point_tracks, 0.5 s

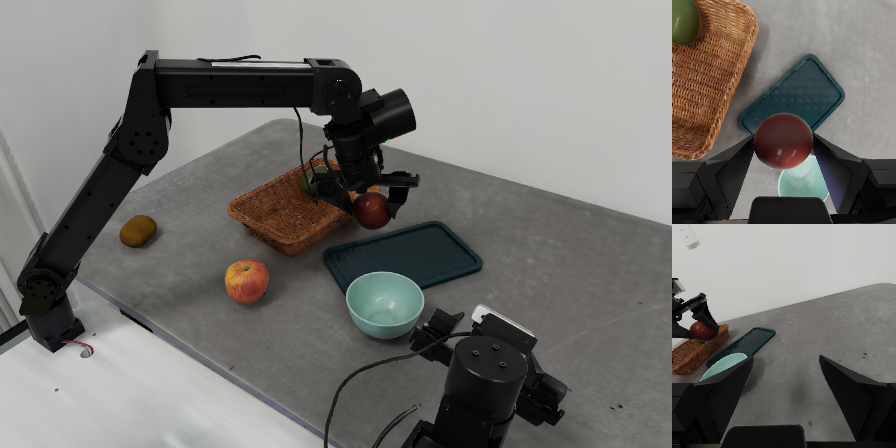R 192 143 592, 42 -29 86, 84 49 -24, 87. L 61 -21 812, 24 60 76, 93 8 -36, 69. Camera 585, -1 -82 -58
0: (475.9, 399.3, 0.488)
1: (453.5, 317.1, 0.605)
2: (533.2, 364.4, 0.579)
10: (357.6, 161.7, 0.721)
11: (397.9, 213.6, 0.796)
12: (347.2, 209.8, 0.828)

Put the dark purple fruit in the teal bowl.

0: (475.9, 399.3, 0.488)
1: (453.6, 317.1, 0.605)
2: (533.2, 364.4, 0.578)
10: (367.6, 187.4, 0.676)
11: (401.9, 250.1, 0.742)
12: (356.7, 234.2, 0.783)
